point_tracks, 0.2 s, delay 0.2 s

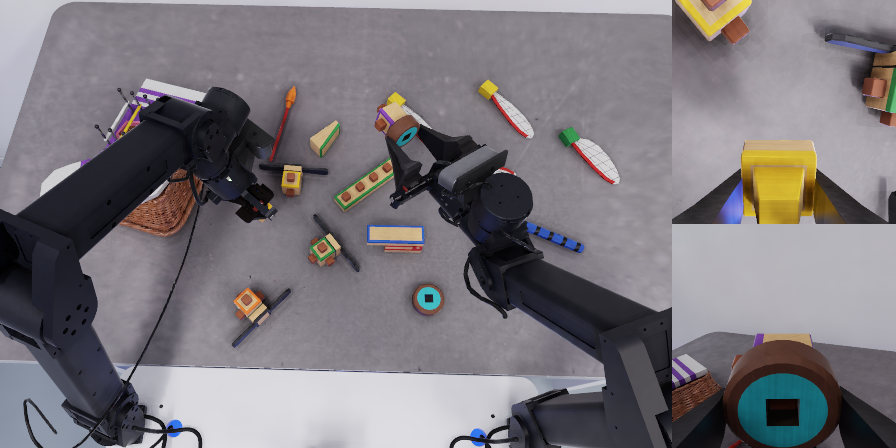R 101 -125 724, -58 -75 32, 80 -46 39, 51. L -128 -25 816, 31 40 86, 69 53 -50, 31. Camera 824, 0 -39 -92
0: (460.4, 198.0, 0.685)
1: (386.9, 147.0, 0.710)
2: (423.7, 127.9, 0.738)
10: (220.0, 172.7, 0.713)
11: (267.0, 217.1, 0.804)
12: (248.0, 201.0, 0.829)

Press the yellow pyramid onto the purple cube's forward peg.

0: (460.5, 197.9, 0.685)
1: (391.0, 144.9, 0.713)
2: (420.1, 129.7, 0.735)
10: (224.7, 163.5, 0.695)
11: (292.7, 191.2, 0.772)
12: (277.6, 188.4, 0.795)
